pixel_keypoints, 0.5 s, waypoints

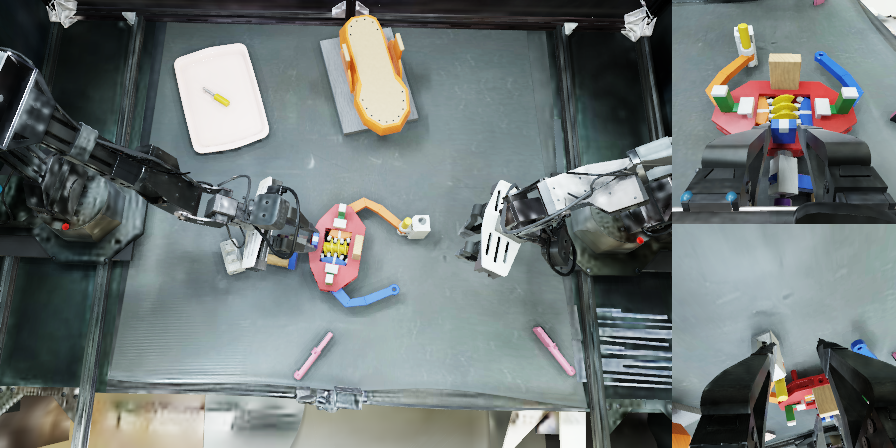R 211 34 879, -29 32 90, -32 86 -41, 31. L -42 26 900, 85 28 45, -16 95 -28, 21. Camera 937, 1 -28 -96

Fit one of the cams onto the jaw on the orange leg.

R671525522671568505656604502 L412493500475531503477515497
